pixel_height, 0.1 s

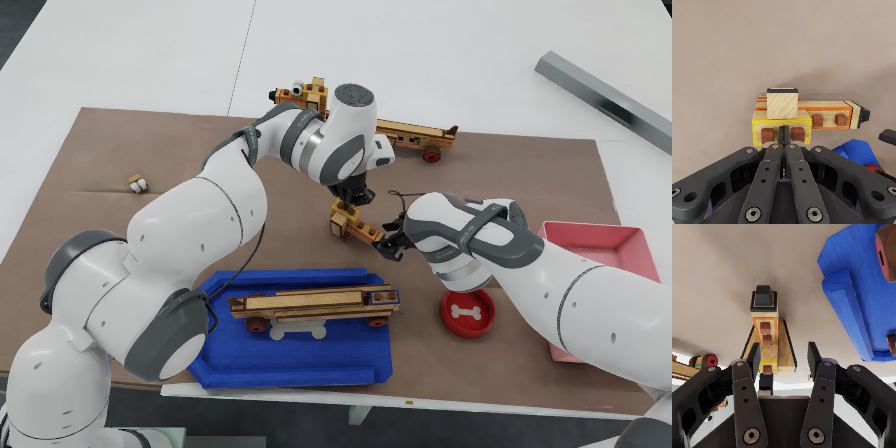R 123 861 480, -56 76 33, -51 0 -86, 52. L 44 854 561, 1 100 0, 86 -1 -52, 0. Camera 975, 2 86 51, 100 -2 0

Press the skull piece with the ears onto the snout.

R382236114500500500501 L345210105497500502501
